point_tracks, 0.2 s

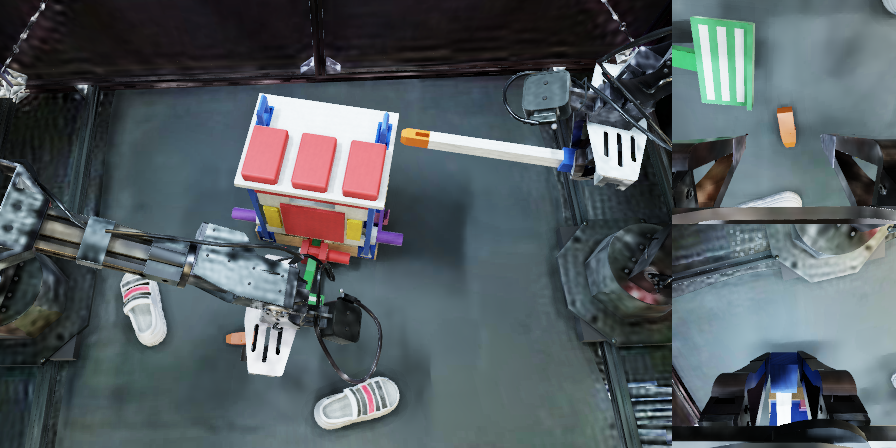R 312 -81 683, -8 36 93, -19 91 -37, 23. L -108 149 765, -20 38 90, -9 91 -40, 58. Camera 837, -1 -39 -92
0: (635.8, 107.9, 0.572)
1: (579.7, 146.3, 0.691)
2: (579.2, 175.7, 0.675)
10: (268.2, 308.0, 0.656)
11: (256.9, 355.1, 0.749)
12: (264.7, 300.9, 0.780)

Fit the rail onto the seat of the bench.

0: (635.8, 108.0, 0.572)
1: (579.6, 154.1, 0.687)
2: (579.3, 167.6, 0.679)
10: (271.5, 306.1, 0.692)
11: (258.3, 352.3, 0.783)
12: (257.1, 299.6, 0.813)
